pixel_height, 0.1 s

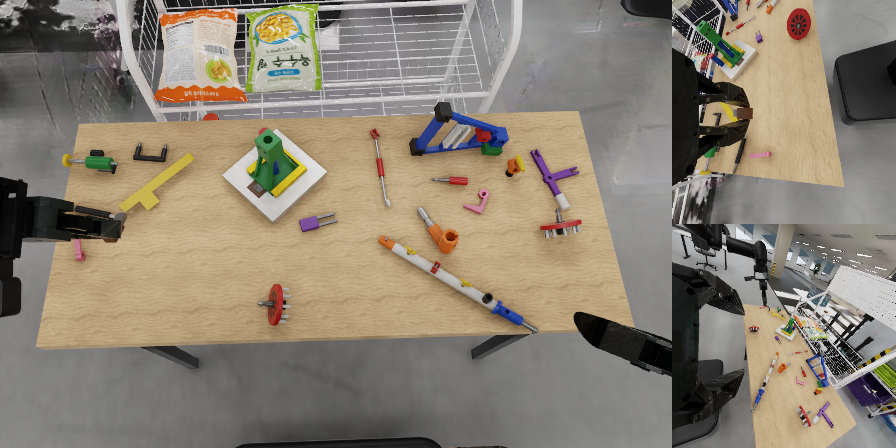R 268 542 115, -58 61 53, 73 68 2, 94. L -364 757 297, 28 93 24, -96 27 8, 21. Camera 846, 0 92 38, 100 0 0

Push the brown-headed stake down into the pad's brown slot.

R582318303 L118226096494485489479
